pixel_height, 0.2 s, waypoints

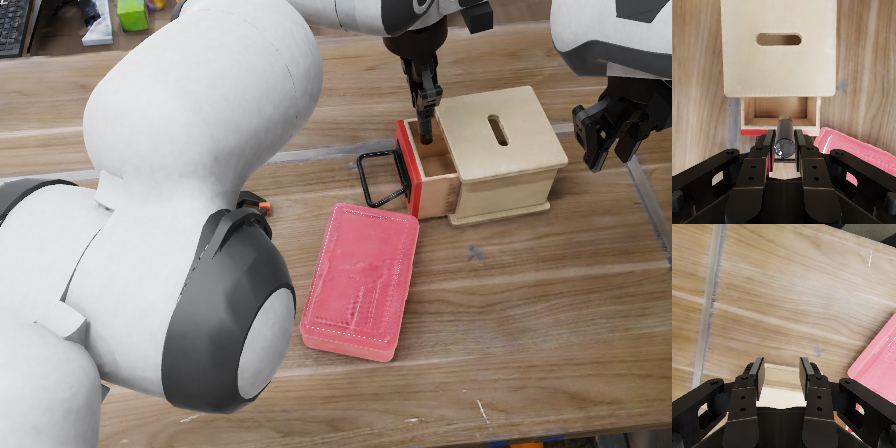R 304 629 542, 0 100 0, -93 -1 -37, 32. L 109 686 674, 17 99 1, 19 -2 -98, 17. Camera 883, 0 82 58, 100 0 0

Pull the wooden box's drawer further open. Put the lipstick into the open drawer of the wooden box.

R611151254500500500499 L427095200501499500483
